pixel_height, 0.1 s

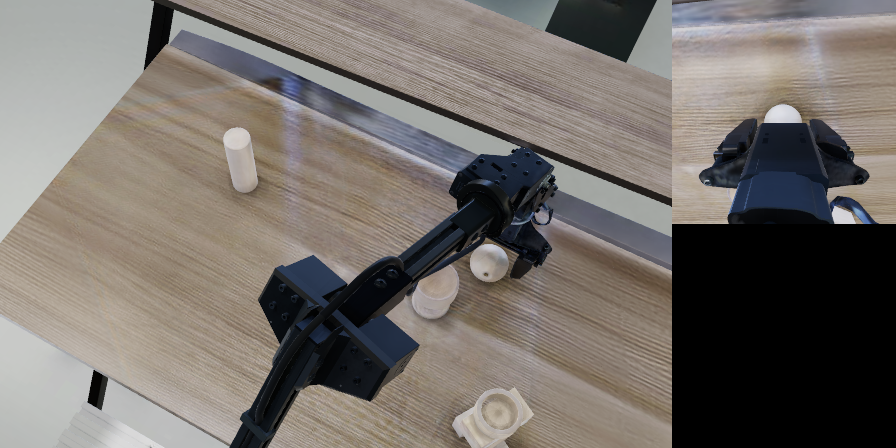R 171 761 380, 0 100 0, 85 0 -53, 55. Camera 810, 0 88 48, 100 0 0

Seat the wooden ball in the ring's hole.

R494256039501500499501
